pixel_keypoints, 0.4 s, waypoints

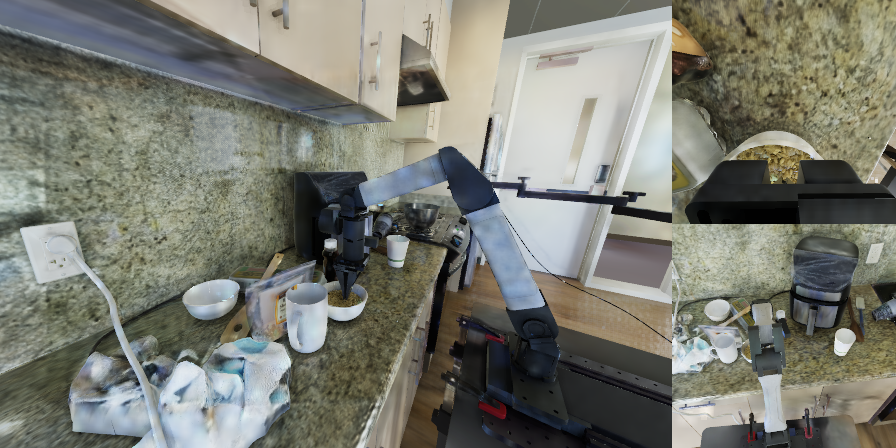R 25 183 605, -2 97 26, 92 12 -38, 3. Camera 392, 2 -97 -26

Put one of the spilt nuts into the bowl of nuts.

R511541501502603507518609493
